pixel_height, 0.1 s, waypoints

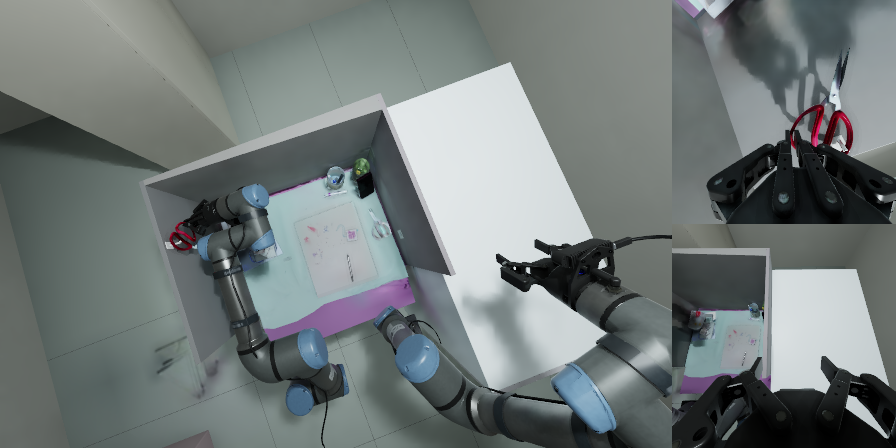R 405 606 -5, -15 88 46, 94 -2 35, 87. L -515 884 83, -89 38 -23, 6 -41 -91, 9. Camera 1331, -1 100 9, 100 1 0

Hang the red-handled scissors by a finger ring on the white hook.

L189225437501500499491
